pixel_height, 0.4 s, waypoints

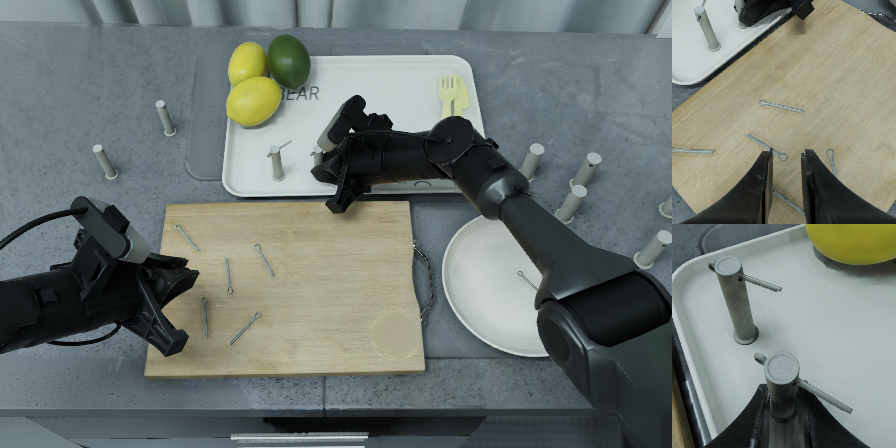R -21 679 492, -71 61 34, 42 -1 91, 13. L -162 566 277, 53 67 52, 70 0 -72, 12. Camera 705, 0 86 51, 100 1 0

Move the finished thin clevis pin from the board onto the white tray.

R323167029501500500487 L182274139500500500500
